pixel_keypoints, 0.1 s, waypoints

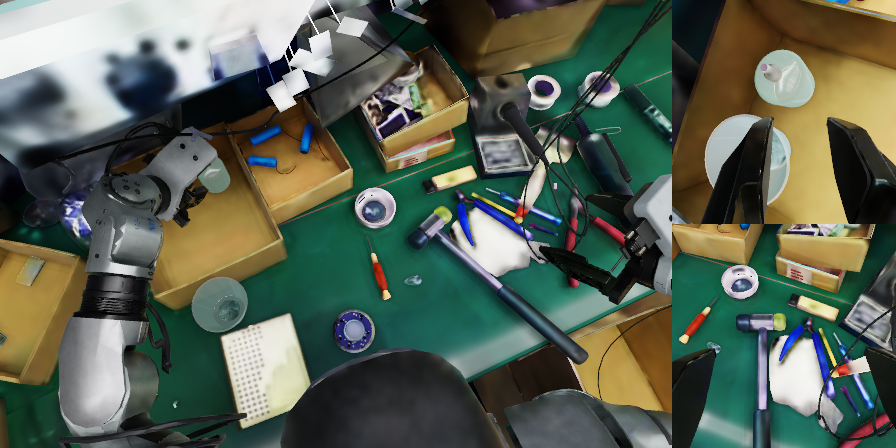R 264 2 474, -55 -35 76, 73 -64 24, 82. L -205 -59 616, 17 -23 96, 72 69 4, 30. Camera 651, 0 -36 -93

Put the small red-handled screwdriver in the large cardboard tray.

R860573500 L328453494389464494368418496
